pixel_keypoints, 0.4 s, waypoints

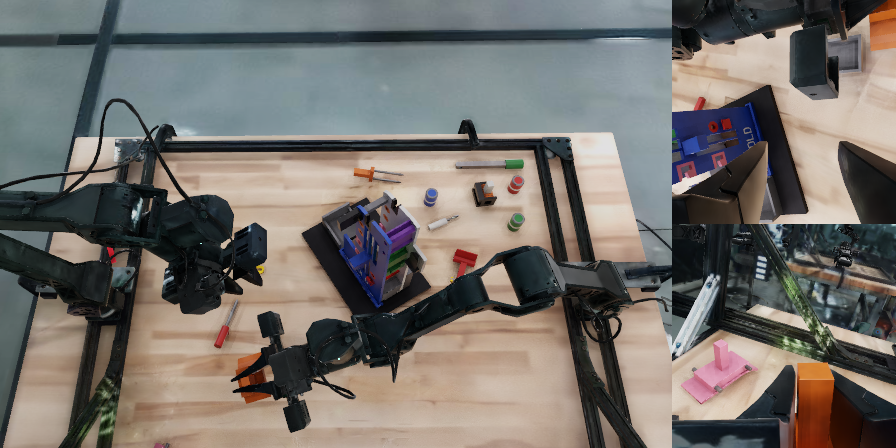R -154 256 882, -95 32 2, -30 -92 24, 12. L -139 94 858, 56 47 68, -82 39 41, 37. Camera 1041, -1 -43 -90

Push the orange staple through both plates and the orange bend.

R549660373481716414476698411 L424471573460540556481508577
